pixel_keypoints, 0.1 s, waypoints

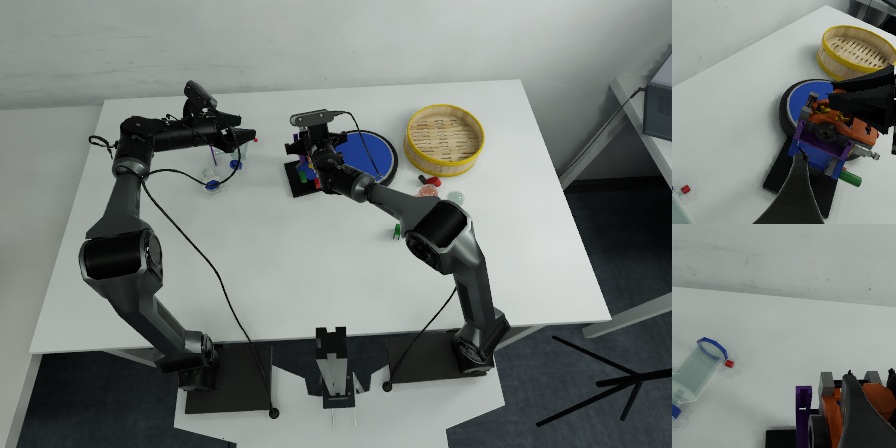R -64 -230 951, -25 -58 77, 96 -24 13, 18. L -205 -213 856, 73 -24 64, 62 62 -48, 54. Camera 924, -1 -46 -89

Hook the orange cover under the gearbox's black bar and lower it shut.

R487399506471365502480361500 L356364500418371499398343502
